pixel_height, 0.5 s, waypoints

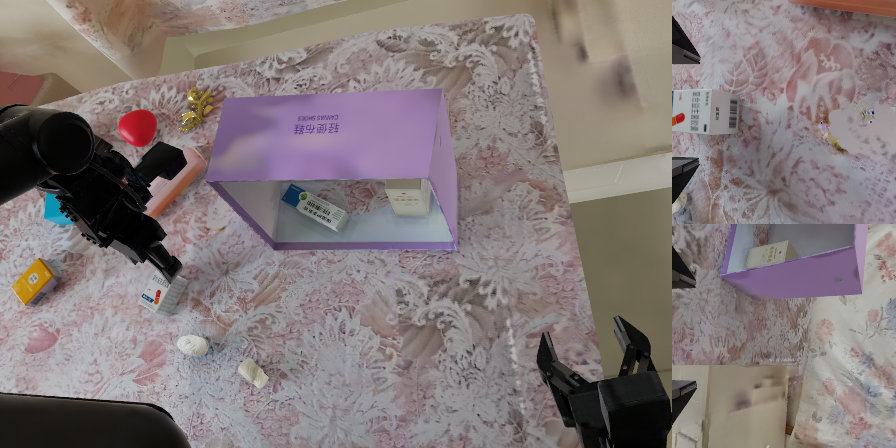R 79 720 91, -16 47 87, 98 0 18, 69. L -528 815 235, -14 95 -27, 88 0 -47, 70. Camera 890, -26 91 31, 96 27 0

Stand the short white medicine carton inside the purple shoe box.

R583336170500500500501 L166283025499501500499
